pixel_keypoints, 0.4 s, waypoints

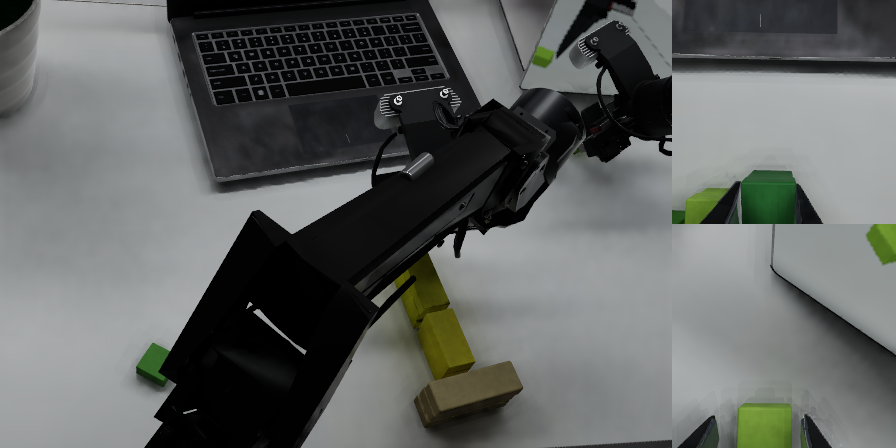R 279 -109 967, -50 9 86, 75 -45 49, 42. L 64 -19 825, -33 2 94, 93 -17 33, 26. Camera 708, 19 -54 -82

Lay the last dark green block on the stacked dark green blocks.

R826329508725376510755345507 L620472506582474504546484507
